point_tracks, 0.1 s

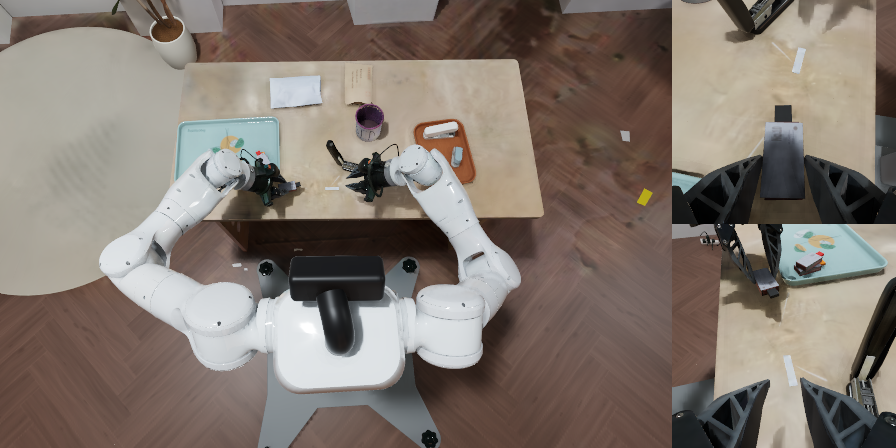R 45 -124 1187, -71 8 70, 19 -94 29, 23. L -162 -114 1226, 57 11 81, 25 92 -30, 30. Camera 1189, -1 -30 -95
0: (382.9, 175.9, 1.103)
1: (349.9, 188.9, 1.180)
2: (352.4, 175.9, 1.193)
10: (254.9, 179.4, 1.129)
11: (285.4, 194.4, 1.219)
12: (281.9, 179.9, 1.234)

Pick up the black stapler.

0: (398.9, 165.9, 1.114)
1: (365.5, 177.9, 1.195)
2: (369.0, 164.8, 1.208)
10: (234.4, 178.3, 1.121)
11: (265.9, 185.6, 1.219)
12: (259.9, 175.2, 1.229)
